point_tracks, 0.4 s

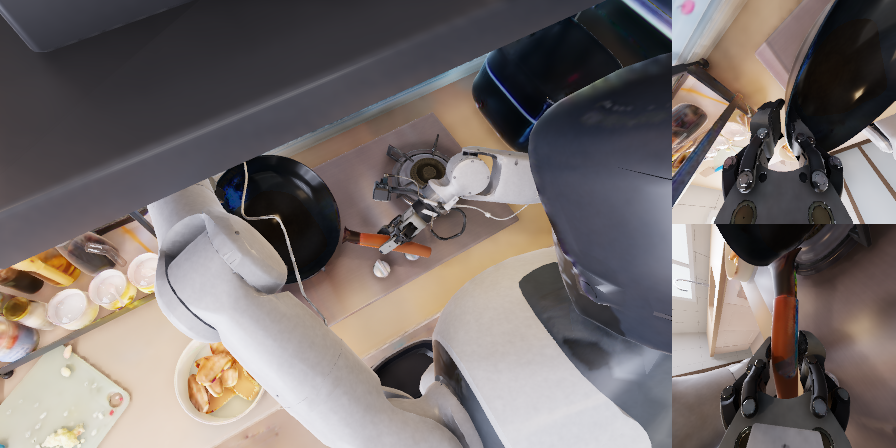R 110 51 939, -69 65 32, 10 -35 93, 33. L -263 -40 875, 6 32 94, 99 10 -10, 3. Camera 968, 0 -40 -92
0: (422.8, 211.8, 0.901)
1: (383.6, 250.9, 0.914)
2: (383.4, 241.8, 0.964)
10: (191.8, 181.8, 0.762)
11: (219.0, 205.7, 0.874)
12: (208.6, 204.7, 0.877)

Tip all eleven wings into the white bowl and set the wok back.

0: (422.8, 211.8, 0.901)
1: (383.8, 254.4, 0.896)
2: (383.3, 239.0, 0.980)
10: (192.0, 182.7, 0.763)
11: (229.7, 207.9, 0.873)
12: (198.6, 204.7, 0.880)
